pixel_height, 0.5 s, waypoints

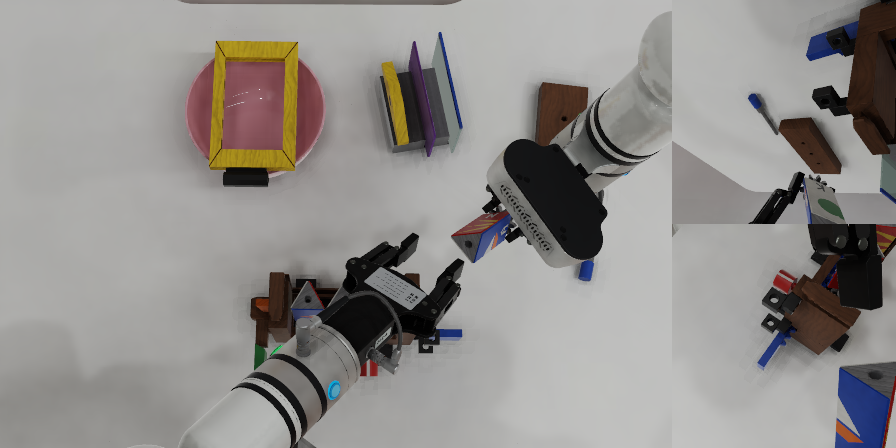R 163 815 234, -24 97 -4, -60 -11 79, 28. L 78 742 172, 61 49 62, -79 26 56, 39. Camera 950, 0 96 27, 100 0 0

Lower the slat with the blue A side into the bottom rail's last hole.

R503212138497506501472 L428264208499500499501
